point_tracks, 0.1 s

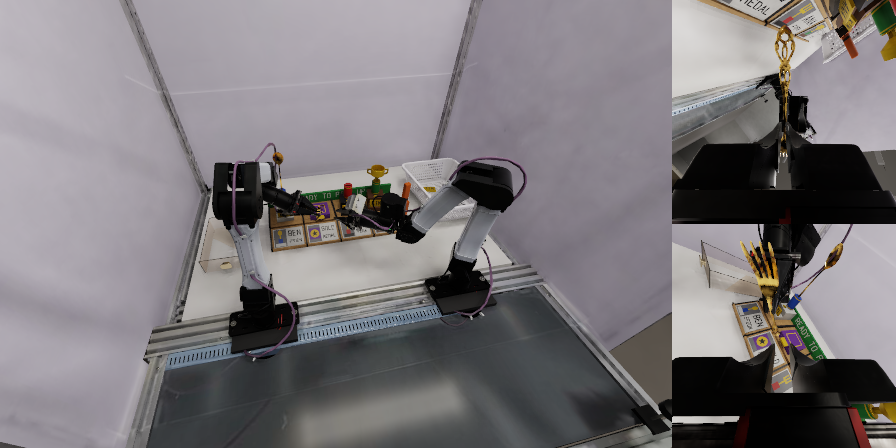R 8 -33 916, -93 -23 28, 29 -94 18, 24. L -65 -38 904, 84 38 39, 32 -92 21, 7. Camera 756, 0 -74 -68
0: (373.0, 222.3, 0.883)
1: (336.5, 220.3, 0.912)
2: (340.2, 208.1, 0.920)
10: (283.5, 197.3, 0.857)
11: (317.9, 208.7, 0.907)
12: (315.1, 216.3, 0.901)

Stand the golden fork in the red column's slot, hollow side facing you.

0: (372.0, 221.8, 0.881)
1: (335.2, 219.5, 0.906)
2: (338.9, 207.2, 0.913)
10: (284.9, 194.5, 0.847)
11: (320.2, 204.5, 0.895)
12: (318.5, 210.3, 0.891)
